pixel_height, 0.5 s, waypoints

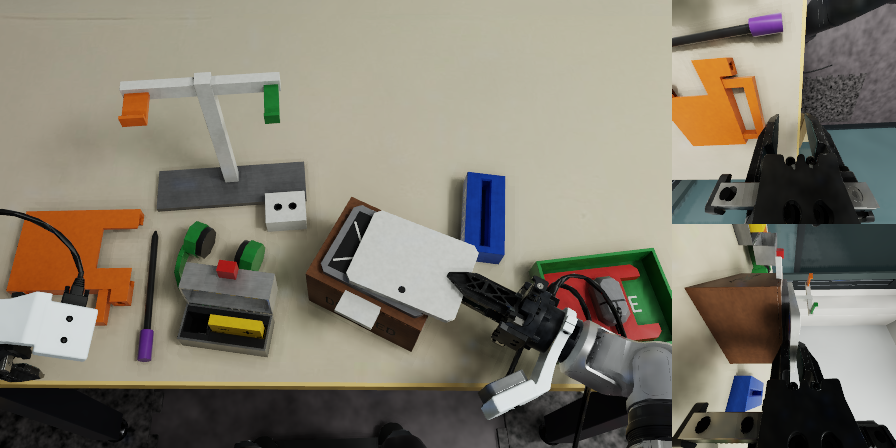R 130 578 230, -86 0 51, 0 -100 0, 8. L -324 624 160, 12 99 -1, 2 -1 -100, 33. Camera 677, 0 89 46, 100 0 0

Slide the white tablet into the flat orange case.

R464268135500500500492 L051308052499501529501
